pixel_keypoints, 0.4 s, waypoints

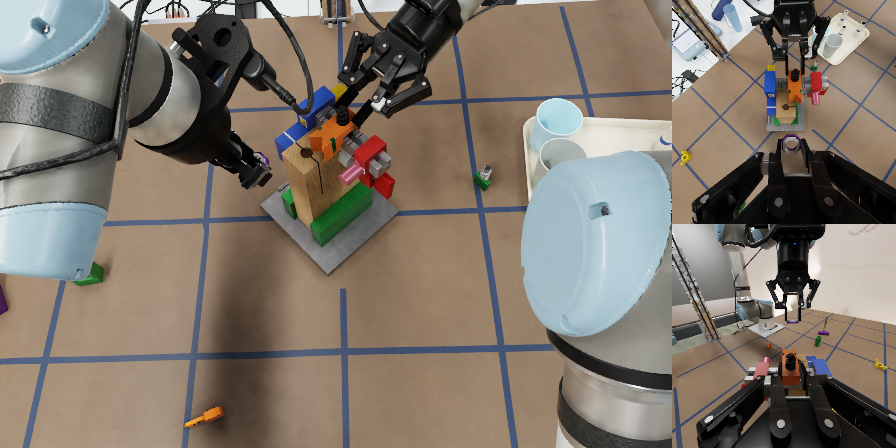R 19 -147 657, -65 75 11, -68 -64 34, 28. L -101 -73 596, 29 17 94, 68 66 -33, 31. Camera 809, -4 -41 -91

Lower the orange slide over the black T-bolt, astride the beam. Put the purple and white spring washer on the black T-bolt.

R575231507520344515510331500 L361356500422417509411401492
